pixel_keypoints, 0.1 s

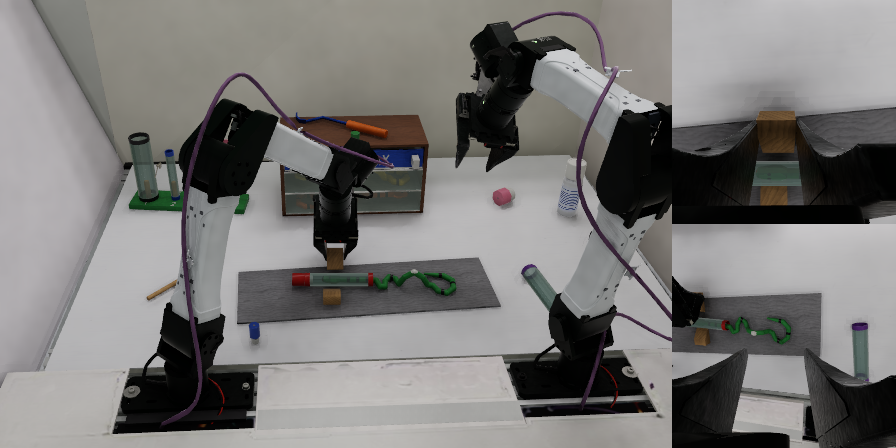R 243 -113 1218, -18 40 90, 98 13 14, 53. L -2 54 1349, -1 45 89, 100 0 0, 31. Camera 822, 0 -84 -55

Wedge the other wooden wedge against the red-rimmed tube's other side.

R663351500616400500657409500 L497515493502558493492558493
